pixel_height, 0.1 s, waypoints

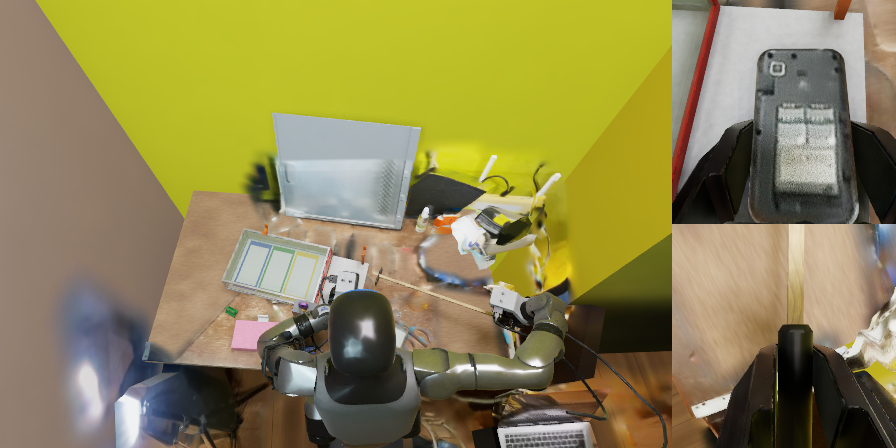R 406 1045 315, -31 94 14, 41 0 91, 18. L 7 1132 430, 12 71 70, 98 0 -17, 56. Camera 1156, -2 87 50, 100 2 0

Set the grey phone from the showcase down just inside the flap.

R501318110500499500482 L348290020500502500459
